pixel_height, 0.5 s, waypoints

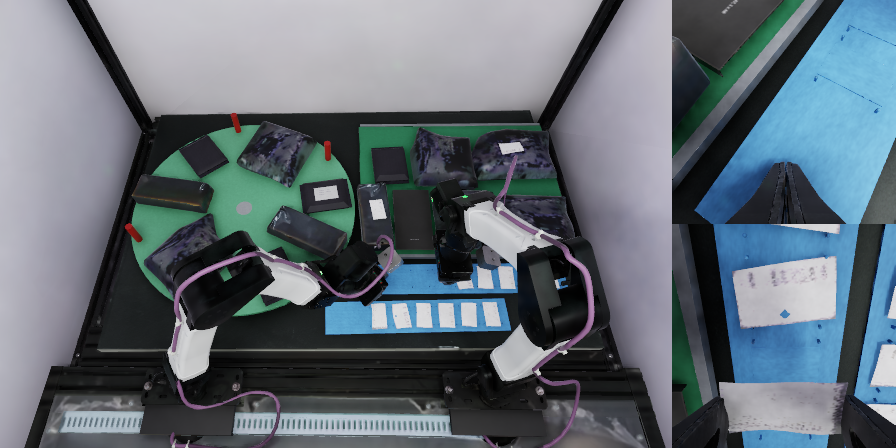R 231 912 415, 1 100 -1, 2 -1 -100, 56. L 92 949 415, 62 68 39, 53 0 -85, 0. Camera 965, -2 86 51, 100 2 0

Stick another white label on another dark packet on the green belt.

R444240119500501500494 L380279007498500504500
